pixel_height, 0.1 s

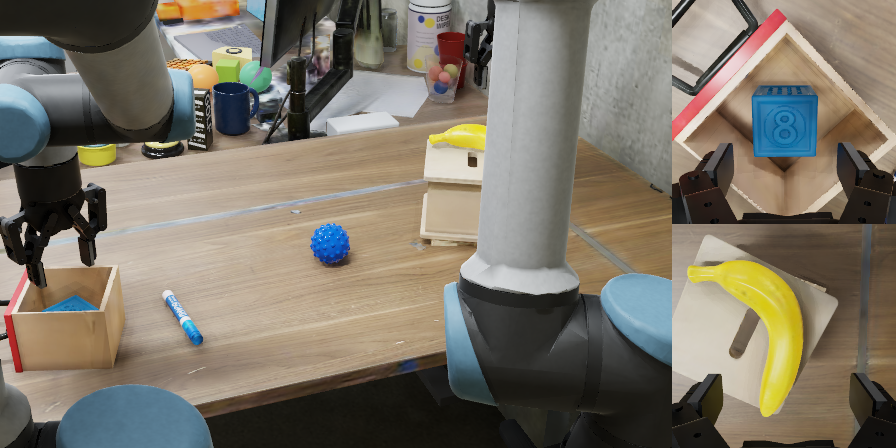R 263 460 1307, 0 100 0, 95 0 33, 75. L -344 590 964, 0 100 0, 67 0 75, 62. Camera 714, 0 48 88, 100 0 0

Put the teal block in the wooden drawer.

R506079254500500500501 L060250148501500500499
